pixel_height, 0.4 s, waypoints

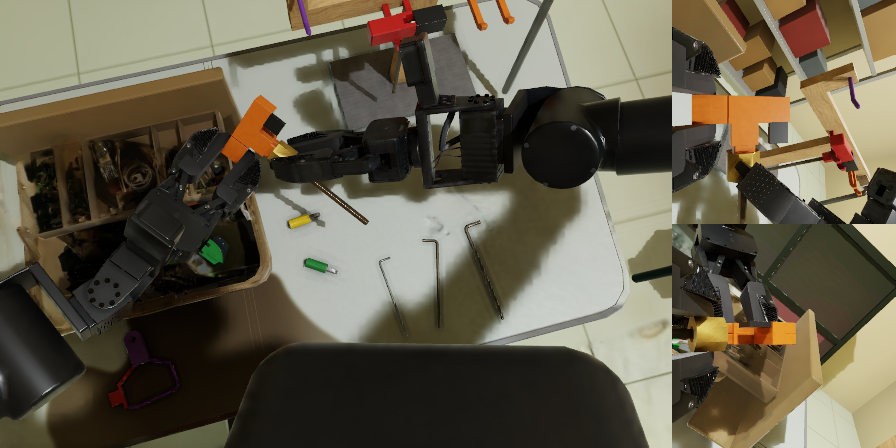R -67 619 236, -96 27 2, 21 70 69, 31. L -132 623 248, 47 30 83, 79 28 -55, 26. Camera 780, 0 97 23, 100 0 0

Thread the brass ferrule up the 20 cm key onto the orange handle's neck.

R279154164500500500469 L235150157500500500474
